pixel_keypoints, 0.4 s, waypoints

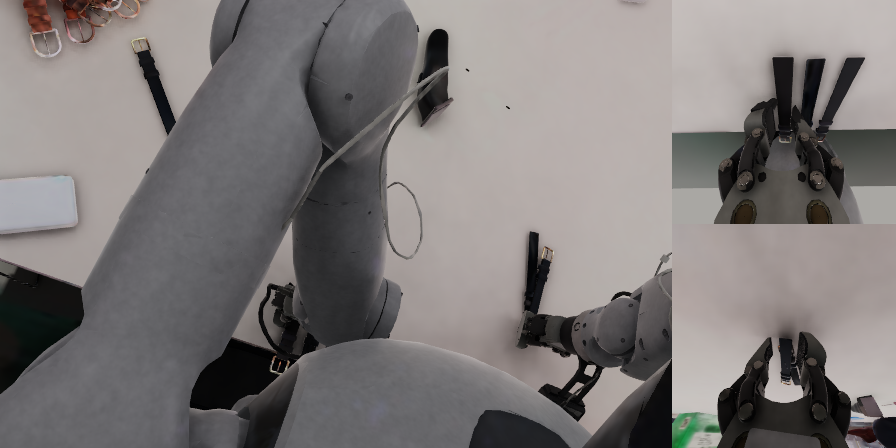R 318 182 978, -28 18 94, -91 -38 -20, 34. L -55 129 876, -27 18 94, 91 36 19, 17. Camera 885, 28 -18 -94

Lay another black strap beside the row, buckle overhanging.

R739667504696670500686663507 L482625504478640506445622502
